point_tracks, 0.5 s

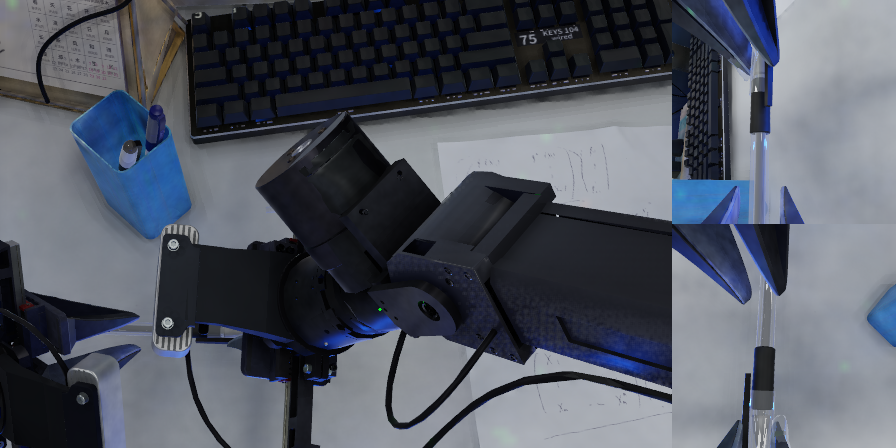R -62 72 681, -57 25 78, 3 -94 33, 15. L -147 77 687, 72 -23 66, 0 94 33, 20. Camera 715, -6 -52 -85
0: (346.4, 295.5, 0.587)
1: (242.8, 356.1, 0.676)
2: (246.0, 306.0, 0.687)
10: (-50.2, 397.1, 0.609)
11: (122.7, 362.6, 0.694)
12: (118.5, 310.0, 0.681)

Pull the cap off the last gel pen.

0: (346.5, 295.6, 0.587)
1: (243.5, 345.4, 0.678)
2: (245.4, 316.5, 0.685)
10: (-48.2, 398.4, 0.611)
11: (122.2, 355.9, 0.696)
12: (118.1, 312.5, 0.684)
